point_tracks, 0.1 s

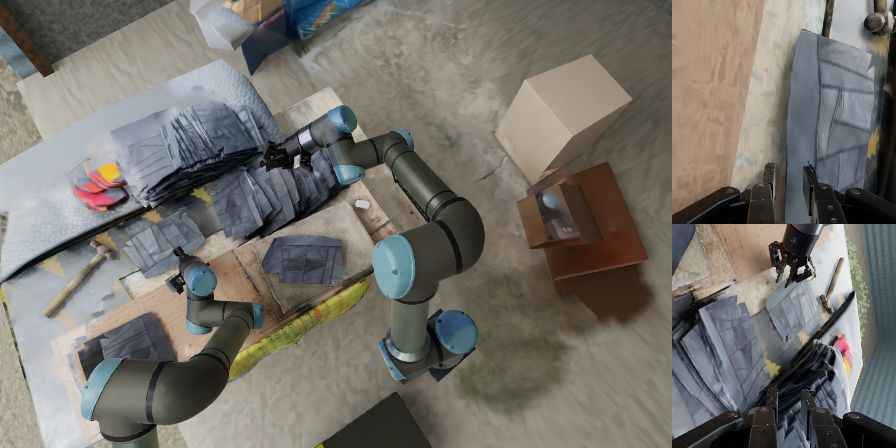R -210 -179 1287, -77 30 57, -64 -30 -71, 21. L -512 117 1442, -48 -15 86, -48 -78 -40, 26. Camera 1372, 0 -42 -91
0: (294.6, 148.7, 1.219)
1: (271.5, 167.4, 1.302)
2: (261.2, 162.0, 1.272)
10: (191.3, 267.0, 1.338)
11: (180.4, 253.6, 1.433)
12: (188.8, 263.7, 1.451)

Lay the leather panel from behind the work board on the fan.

0: (294.7, 148.6, 1.219)
1: (271.6, 167.4, 1.302)
2: (261.2, 161.9, 1.272)
10: (191.3, 267.1, 1.341)
11: (180.5, 253.7, 1.435)
12: (188.8, 263.7, 1.453)
